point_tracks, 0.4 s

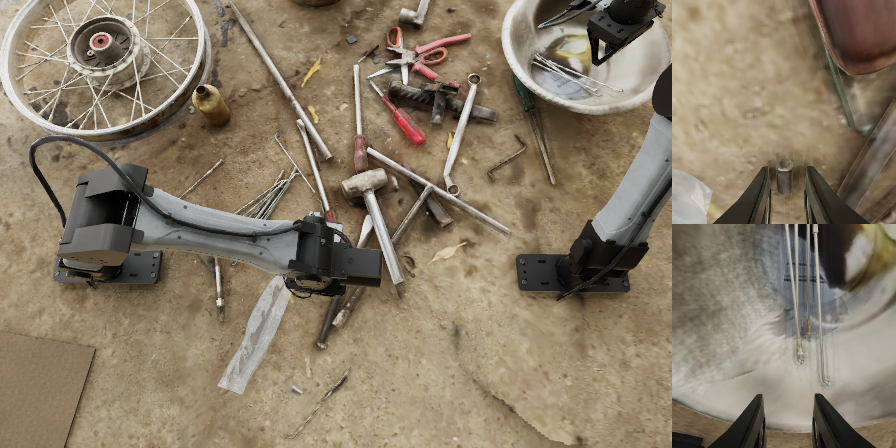R 496 -314 743, 16 39 91, 82 -56 9, 29. L -31 108 764, 1 29 96, 99 13 -5, 22. Camera 767, -1 -29 -96
0: (637.7, -5.0, 0.634)
1: (594.1, 60.9, 0.741)
2: (614.3, 47.0, 0.745)
10: (316.5, 269.6, 0.649)
11: (330.9, 282.4, 0.763)
12: (308.9, 279.5, 0.765)

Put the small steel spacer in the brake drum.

0: (642.8, -8.9, 0.621)
1: (596.5, 56.8, 0.730)
2: (617.8, 42.0, 0.733)
10: (315.4, 270.3, 0.652)
11: (329.2, 283.1, 0.766)
12: (307.6, 280.0, 0.768)
